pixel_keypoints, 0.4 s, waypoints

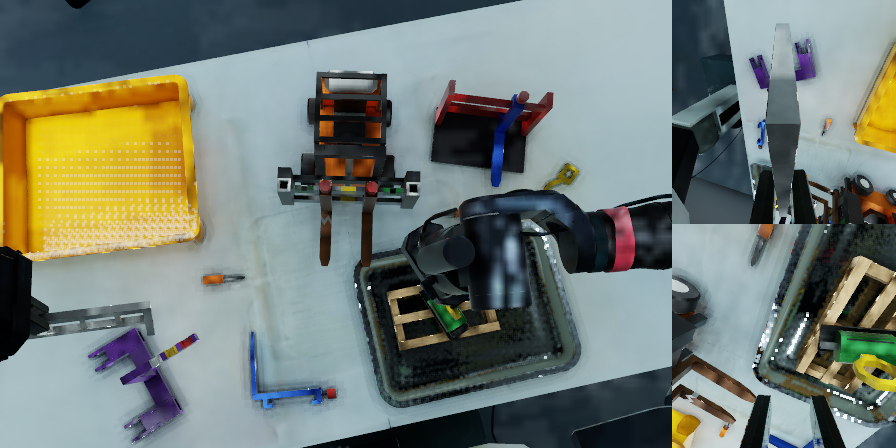R 136 66 850, -15 15 98, 55 84 -5, 29. L -352 110 659, 23 43 87, -23 -85 47, 10. Camera 992, 0 -21 -98

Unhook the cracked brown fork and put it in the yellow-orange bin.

R545520464518495468550522476 L129589500202629497201652504
